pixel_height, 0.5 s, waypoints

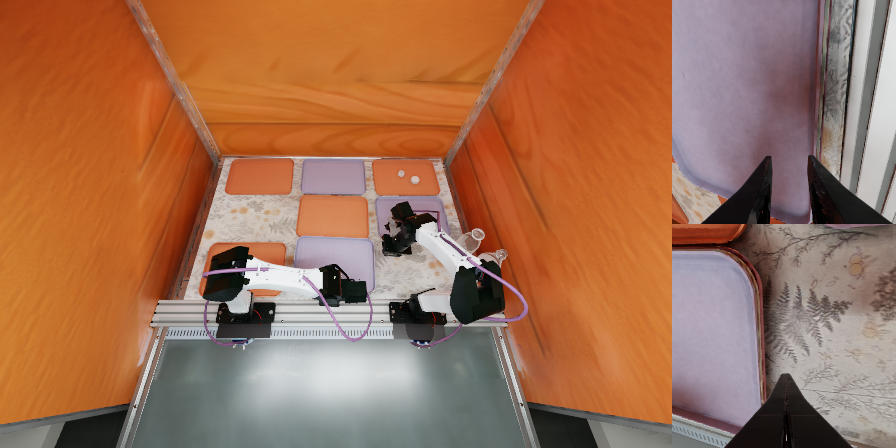R 201 861 376, -27 96 3, 96 27 0, 0. L -5 856 248, 0 93 37, -7 37 -93, 22. Camera 944, 1 86 50, 100 -2 0

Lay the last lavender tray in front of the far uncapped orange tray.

R386253083500500500501 L334291057500496497500
